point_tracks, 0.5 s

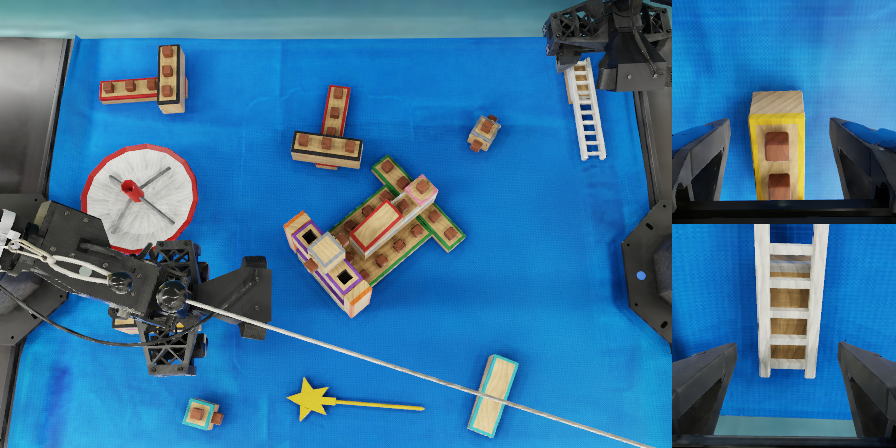R 357 -231 860, 3 29 96, -100 4 3, 55. L -181 116 754, 4 30 95, 3 95 -30, 54. Camera 791, -2 -30 -95
0: (617.6, 11.6, 0.746)
1: (609.2, 63.0, 0.859)
2: (556.8, 65.3, 0.861)
10: (162.9, 299.0, 0.639)
11: (191.9, 345.6, 0.743)
12: (194.5, 287.0, 0.765)

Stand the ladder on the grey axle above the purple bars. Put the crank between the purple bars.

0: (611.4, 18.7, 0.757)
1: (603.6, 68.4, 0.871)
2: (552.2, 70.6, 0.873)
10: (164.8, 302.6, 0.656)
11: (191.1, 347.6, 0.760)
12: (193.7, 289.3, 0.782)
